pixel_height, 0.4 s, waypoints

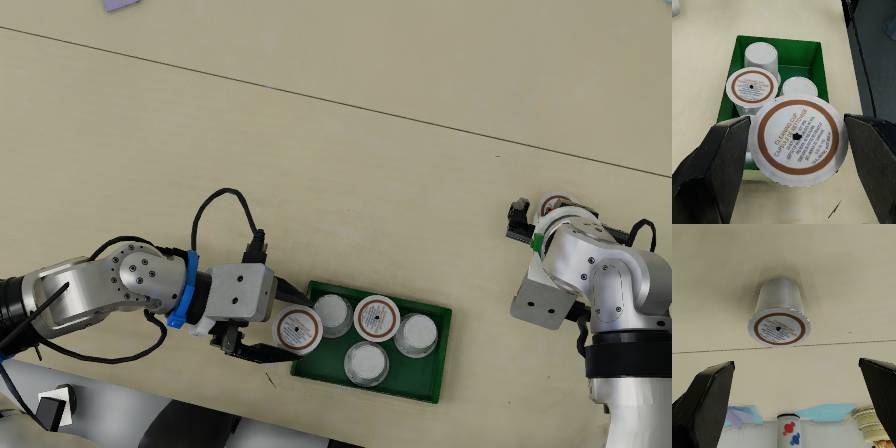R 233 748 188, 17 90 41, -94 3 33, 73. L -39 733 74, 85 49 -21, -17 -13 -98, 51. Camera 846, 0 97 24, 100 0 0

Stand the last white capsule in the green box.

R564215098504514501499 L316342119507524498490
